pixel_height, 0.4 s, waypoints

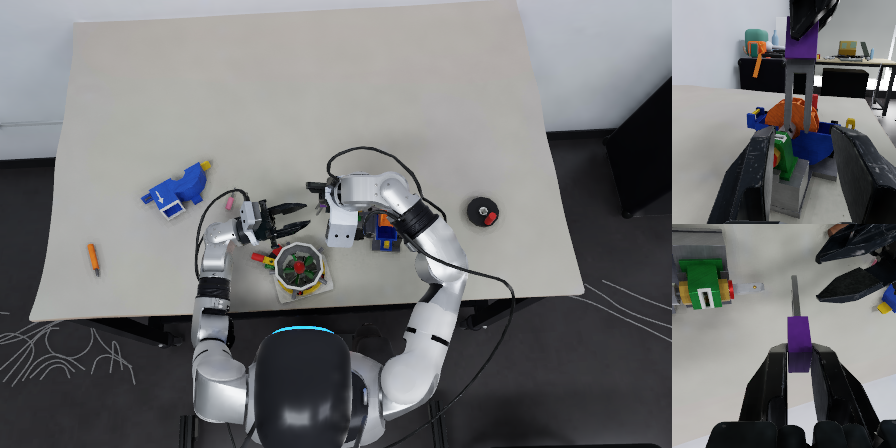R -24 849 357, -31 90 31, -95 -30 -7, 12. L -71 907 345, 96 -12 24, 24 -2 -97, 31. Camera 1051, -1 94 34, 100 1 0

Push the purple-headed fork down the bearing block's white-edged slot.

R344189189503511476488 L314216114493493523501
